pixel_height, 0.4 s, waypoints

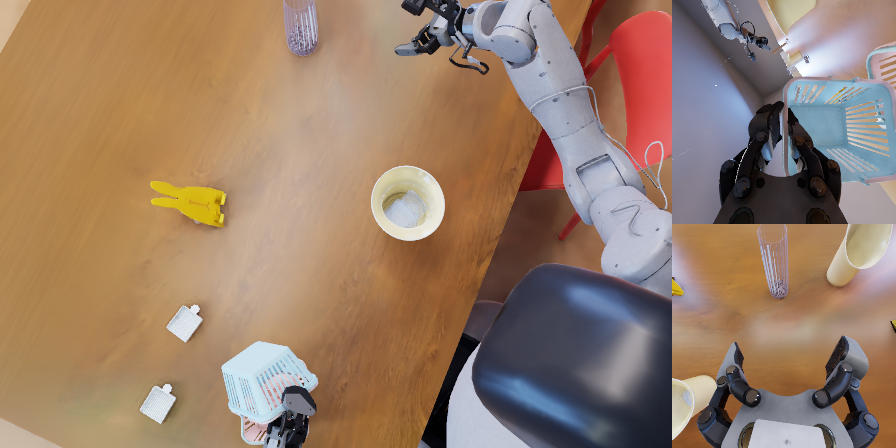R 141 1144 623, -71 61 35, 44 0 90, 121. L -68 1142 -70, 25 16 95, -50 86 -1, 2. Camera 1368, 0 98 19, 100 0 0

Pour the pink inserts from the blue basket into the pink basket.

R409024223 L299396221505500502498
